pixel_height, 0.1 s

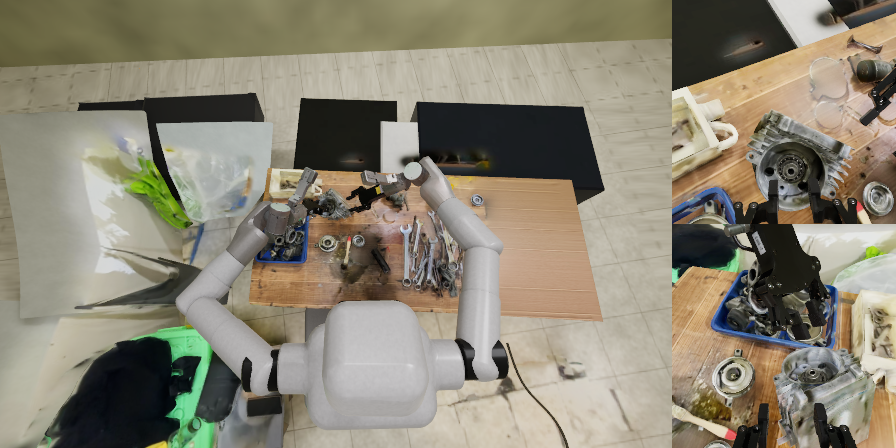R 47 1046 439, -82 54 -17, -20 1 98, 40. L -71 1051 438, 44 74 50, 85 -18 -49, 26. Camera 1220, -1 95 32, 100 1 0

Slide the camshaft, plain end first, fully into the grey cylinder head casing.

done
